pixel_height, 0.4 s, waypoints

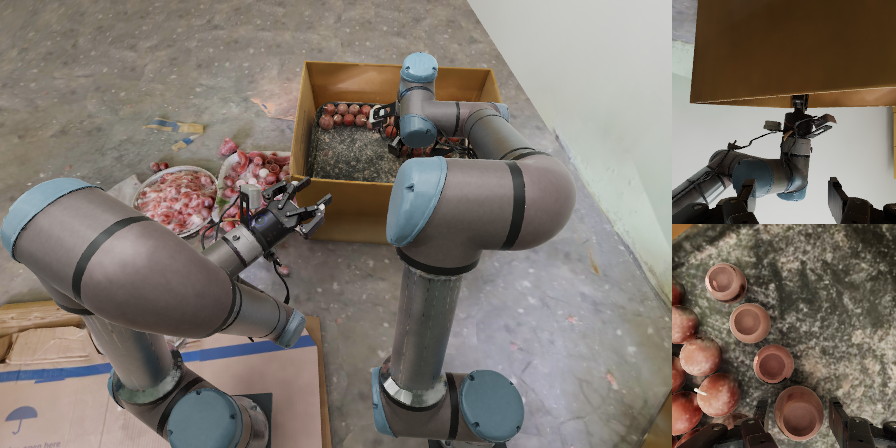R 172 858 783, 0 99 17, -58 14 -80, 52. L -52 681 504, 72 1 69, -69 0 72, 61. Camera 1112, -2 85 52, 100 2 0

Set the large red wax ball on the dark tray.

R405132329501500500501 L317190432501500500499
